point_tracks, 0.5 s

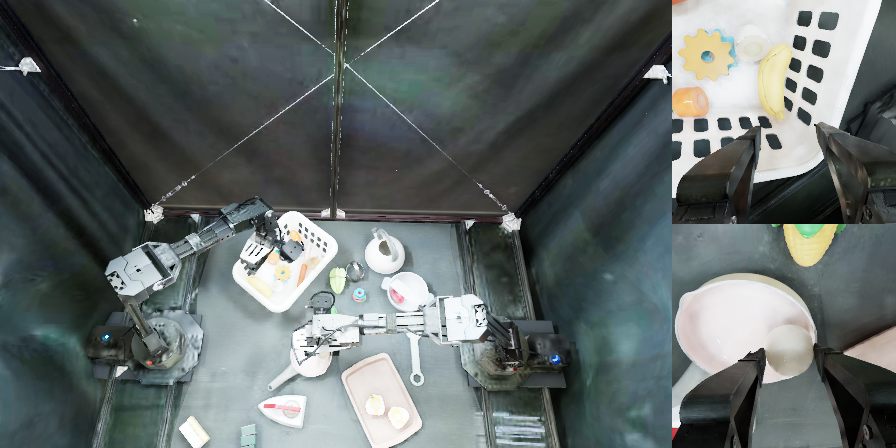R -36 350 1153, 1 50 86, 100 0 -1, 35. L -218 117 1184, -16 71 68, -39 59 -71, 41. Camera 1247, 3 -45 -89
0: (320.9, 340.3, 1.049)
1: (312.7, 352.0, 1.153)
2: (332.8, 351.9, 1.152)
10: (260.1, 236.0, 1.103)
11: (252.7, 272.8, 1.163)
12: (264.0, 258.6, 1.206)

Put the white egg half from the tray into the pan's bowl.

0: (310.2, 334.7, 1.071)
1: (303.5, 346.0, 1.175)
2: (320.7, 347.0, 1.174)
10: (274.5, 236.6, 1.153)
11: (259.5, 272.3, 1.200)
12: (270.4, 261.1, 1.247)
